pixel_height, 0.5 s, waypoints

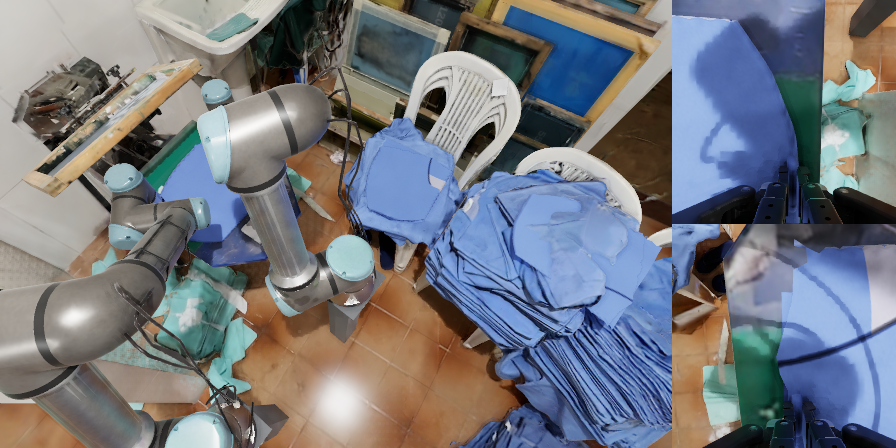R -318 1068 743, -1 100 0, -60 0 -80, 9. L -496 1063 475, 0 100 1, -51 1 -86, 9. Camera 1081, 0 91 42, 100 0 0

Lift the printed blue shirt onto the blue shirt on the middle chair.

R243144123500500499491 L175219110499500500491
